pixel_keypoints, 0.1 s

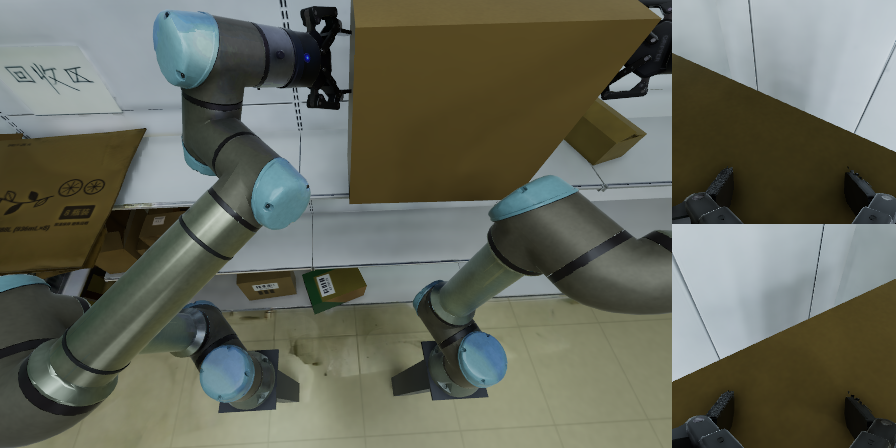R 454 -311 543, -74 -26 62, 3 91 42, 88. L 24 -294 538, 64 -34 69, -3 -91 -42, 88. Camera 1757, -1 -53 -85

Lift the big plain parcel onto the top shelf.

R830236528748196524730294522 L469253527514207524515305522
